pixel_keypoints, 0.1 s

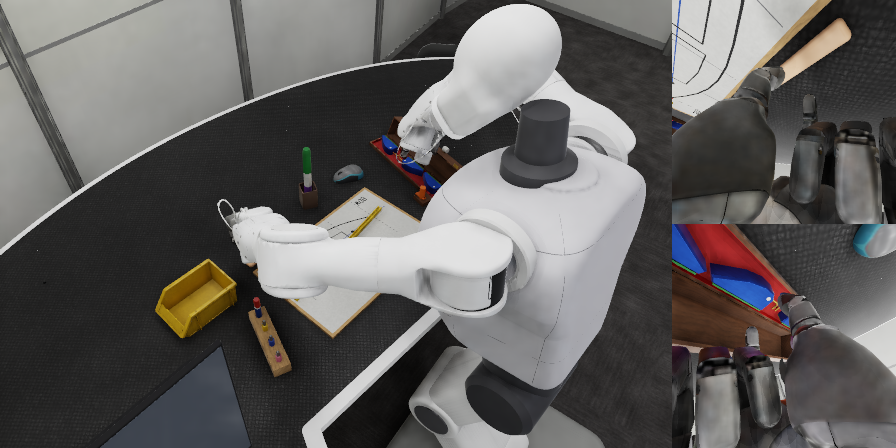R 233 -216 1629, -14 56 82, -74 49 -46, 43, tips -56 -70 198, -52 -122 198, -28 -79 95, -8 -80 88, 11 -87 81. L -197 50 1410, 9 61 79, -73 -50 47, 34, tips -50 78 191, -49 121 192, -26 85 90, -5 87 85, 13 92 75. Camera 1111, 0 -69 -73

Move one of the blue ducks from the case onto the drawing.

R586354500583388501567403499t500499500i500500500 L417486500419519501434537499t500500500i500499500
